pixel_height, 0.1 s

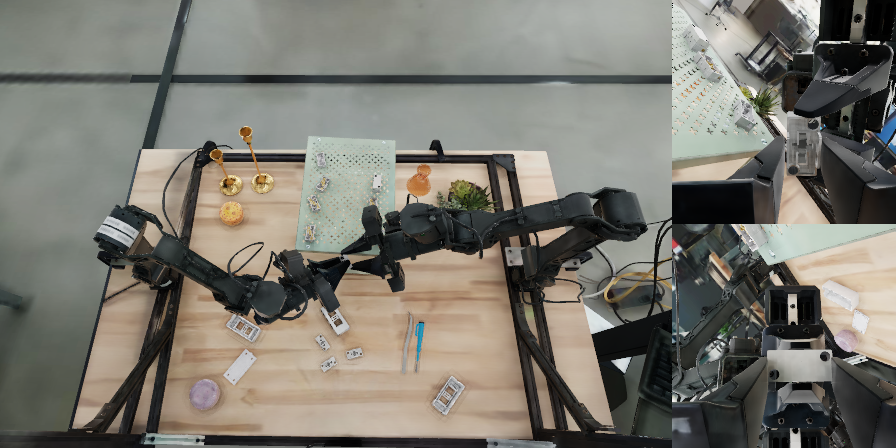R 24 805 291, -91 40 -10, 38 72 -58, 35. L 8 812 285, 83 2 56, 41 -69 -60, 20. Camera 1022, -1 91 42, 100 1 0

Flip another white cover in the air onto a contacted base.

R351259217500500500465 L343263210500500500515
